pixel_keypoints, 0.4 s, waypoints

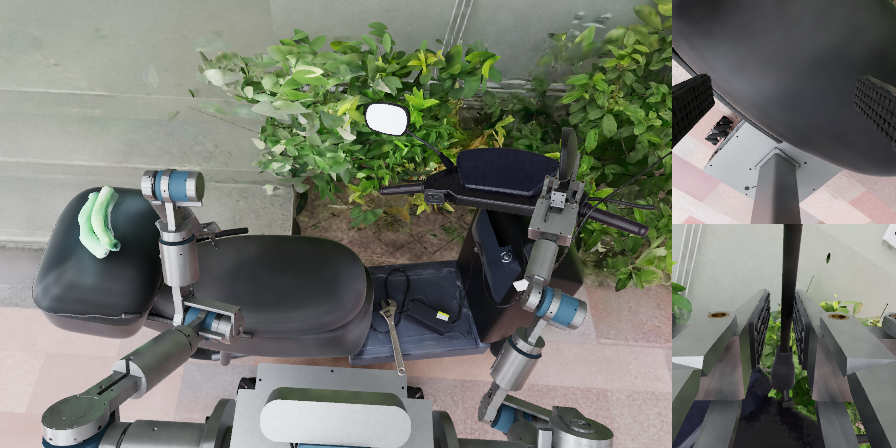R 540 -146 996, 43 -81 39, 84 20 -50, 16. L -363 87 1155, -2 46 89, 78 -54 30, 92. Camera 1984, 2 -46 -89

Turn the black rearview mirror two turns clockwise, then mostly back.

R712466511721405508734406507
